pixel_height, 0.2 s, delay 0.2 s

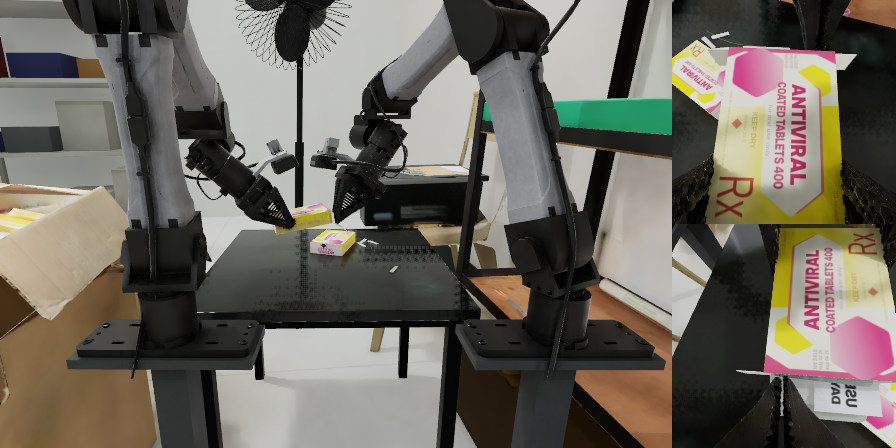R 3 173 703, -54 80 -26, -33 8 94, 5. L -96 176 701, 70 68 20, 30 -2 -95, 71. Camera 280, 0 26 97, 100 1 0

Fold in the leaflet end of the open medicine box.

R352211109508506502499 L285217106500500500495
